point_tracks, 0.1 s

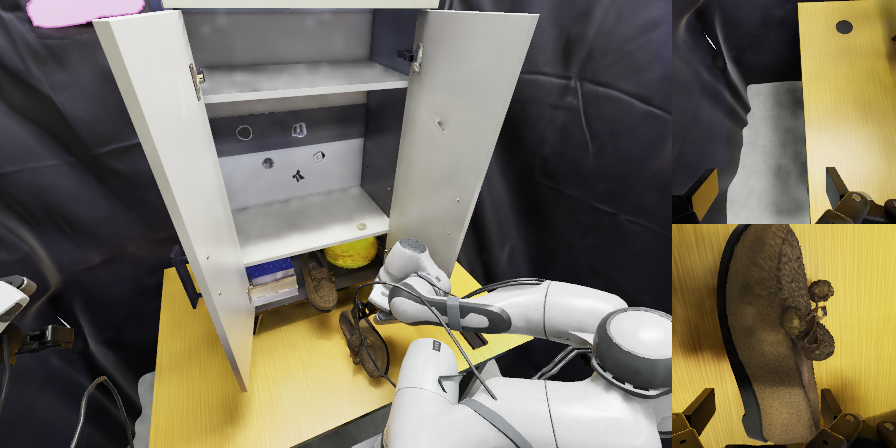R 104 318 966, -27 76 59, -93 -4 -36, 88. L -579 251 593, -17 46 87, 93 -21 29, 88. Camera 940, 0 -80 -60
0: (381.5, 299.9, 0.894)
1: (382.9, 321.3, 0.985)
2: (352.9, 323.8, 0.946)
10: (-7.3, 344.7, 0.488)
11: (75.7, 342.2, 0.608)
12: (9.1, 360.4, 0.577)

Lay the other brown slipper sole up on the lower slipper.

0: (378.6, 302.5, 0.910)
1: (380.2, 323.4, 1.001)
2: (350.6, 325.9, 0.962)
